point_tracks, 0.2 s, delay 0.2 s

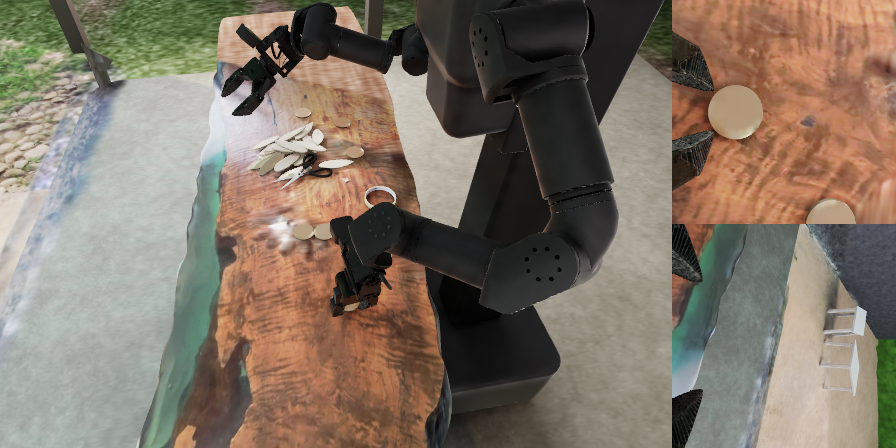R -307 -308 1260, -74 65 18, -44 -66 61, 95. L 35 194 1040, -6 52 85, 95 -23 21, 40. Camera 917, 0 -66 -75
0: (254.6, 80.1, 1.238)
1: (229.8, 122.3, 1.225)
2: (217.6, 100.6, 1.295)
10: (356.9, 288.9, 0.937)
11: (364.3, 306.7, 1.046)
12: (339.0, 313.9, 1.033)

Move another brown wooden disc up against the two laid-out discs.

10: (350.7, 279.0, 0.954)
11: (358.6, 297.0, 1.063)
12: (333.7, 303.6, 1.051)
